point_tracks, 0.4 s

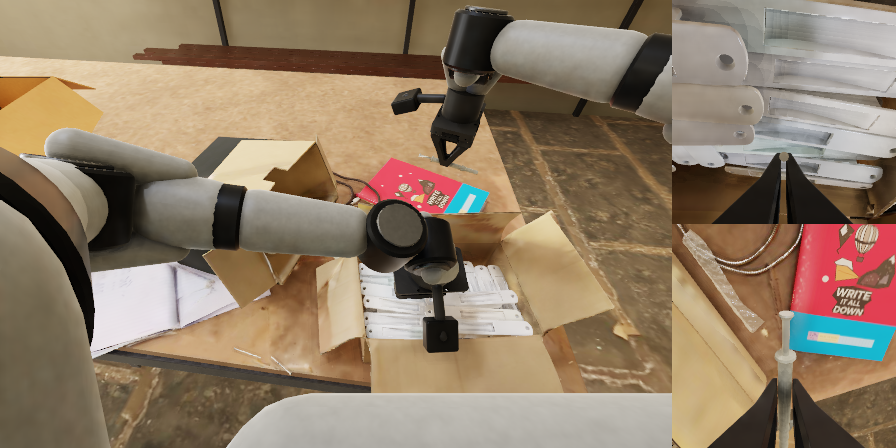R 199 -118 598, 1 64 77, 45 -69 57, 9. L 131 102 553, -1 41 91, -100 4 -3, 3. Base. Camera 553, 0 -70 -71
0: (465.2, 96.1, 0.506)
1: (444.2, 163.3, 0.589)
2: (448.3, 154.0, 0.606)
10: (435.6, 263.4, 0.444)
11: (408.0, 285.7, 0.553)
12: (421.8, 285.1, 0.553)
base: (0.000, 0.000, 0.000)

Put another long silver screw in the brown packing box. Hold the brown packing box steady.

0: (485.1, 116.2, 0.453)
1: (458.6, 181.1, 0.546)
2: (459.0, 172.5, 0.557)
10: (432.9, 261.6, 0.427)
11: (399.2, 285.8, 0.535)
12: (425.5, 284.4, 0.536)
base: (0.000, 0.000, 0.001)
